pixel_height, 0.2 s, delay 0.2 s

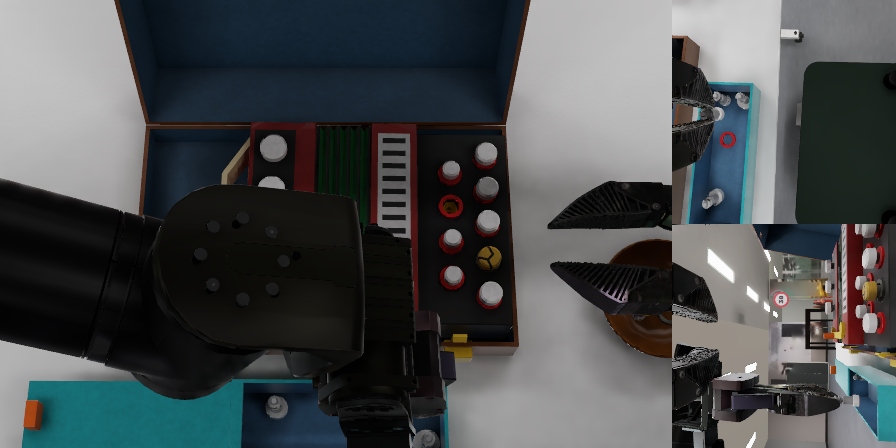R 149 644 231, -100 1 2, -2 0 -100, 26. L 38 769 145, 11 99 0, -99 11 -3, 11. Camera 861, -1 93 36, 100 1 0

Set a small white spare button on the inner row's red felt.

R566245216500500500499 L394383127499501465489
